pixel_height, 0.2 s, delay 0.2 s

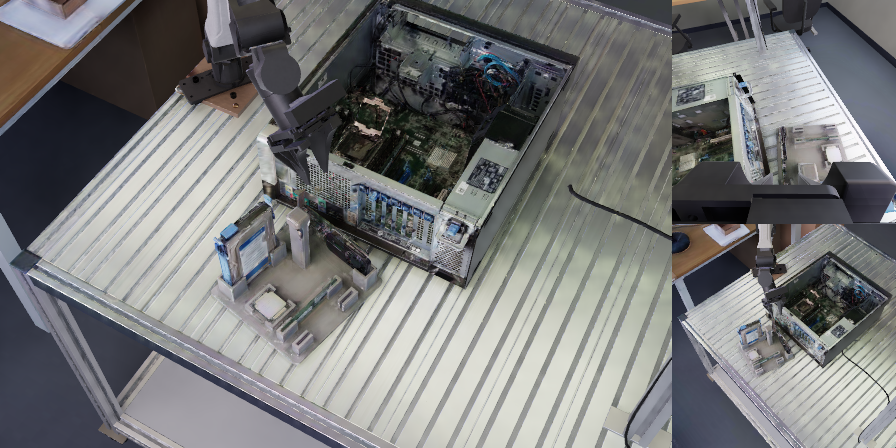R -38 1021 844, 49 70 -52, -74 2 -68, 34. Camera 1235, 0 81 59, 100 0 0

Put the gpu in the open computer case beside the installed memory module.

R331204175506492500499
